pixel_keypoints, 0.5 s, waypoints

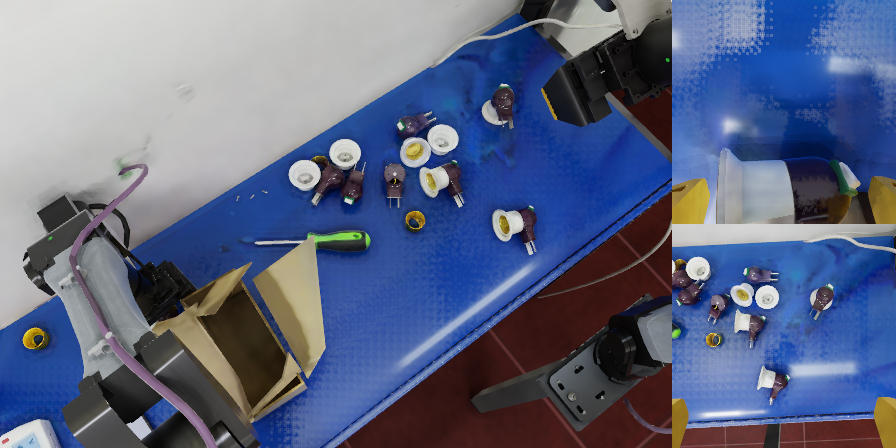R 268 -157 594, -26 -5 96, 84 -50 20, 93. L -250 132 797, 7 43 90, 71 -65 26, 77. Camera 816, 0 -36 -93

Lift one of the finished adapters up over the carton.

L291601509349605509297673511
